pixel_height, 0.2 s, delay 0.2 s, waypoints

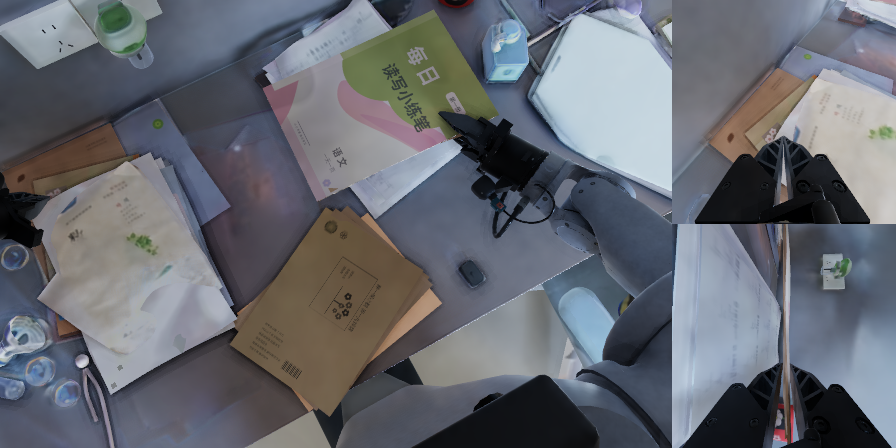R 163 758 338, -78 9 62, -7 -100 5, 6. L -436 784 212, 25 84 47, 88 0 -47, 0. Camera 837, 0 97 22, 100 0 0

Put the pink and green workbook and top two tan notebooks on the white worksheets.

R446111077499500500494 L039199049500500500501
